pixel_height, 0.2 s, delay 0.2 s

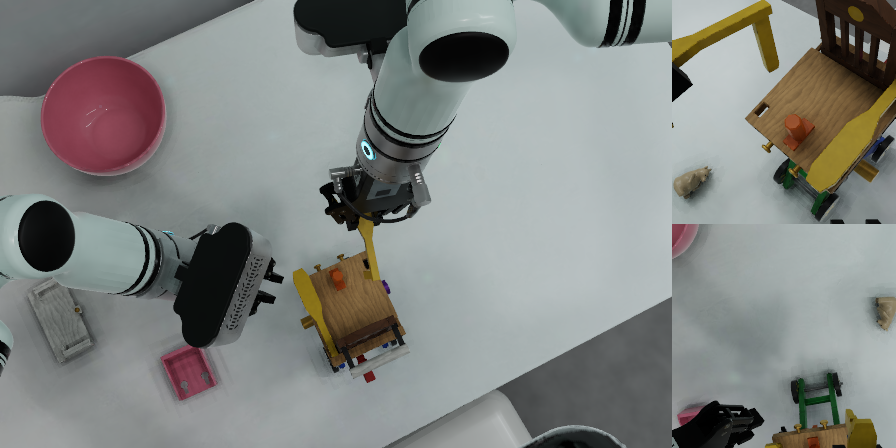R 25 714 180, -13 99 -12, 96 15 22, 15. L -72 819 131, 46 89 4, -37 23 -90, 15. Camera 949, 0 97 23, 100 0 0

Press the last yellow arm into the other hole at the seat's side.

R391248220490482482485 L267286130500500500499
